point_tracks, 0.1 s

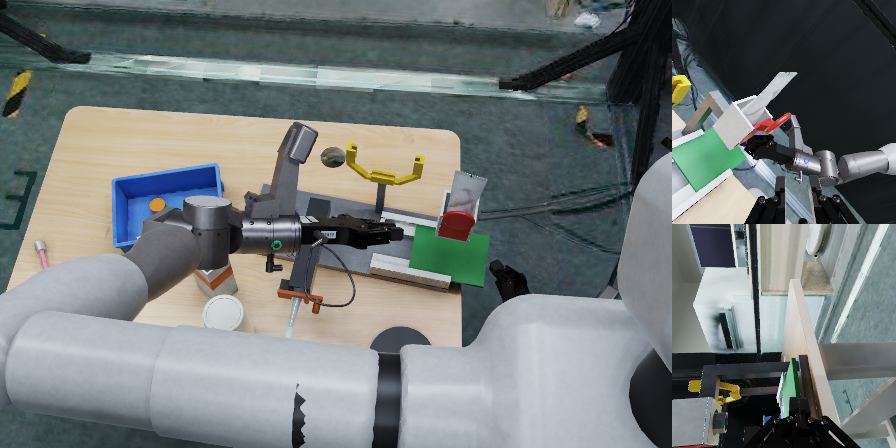R 273 72 1199, -42 -71 56, 6 60 80, 0. L 77 10 982, 94 0 33, 32 25 -92, 21. Camera 1115, 0 -49 -87
0: (535.8, 321.7, 1.131)
1: (496.1, 263.1, 1.191)
2: (494.6, 269.5, 1.207)
10: (309.3, 231.1, 0.942)
11: (396.9, 235.1, 0.963)
12: (385.5, 227.5, 1.000)

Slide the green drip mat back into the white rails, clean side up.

0: (520.2, 318.6, 1.134)
1: (481.2, 260.4, 1.193)
2: (480.0, 266.8, 1.209)
10: (309.3, 231.1, 0.942)
11: (397.0, 235.2, 0.963)
12: (385.5, 227.5, 1.001)
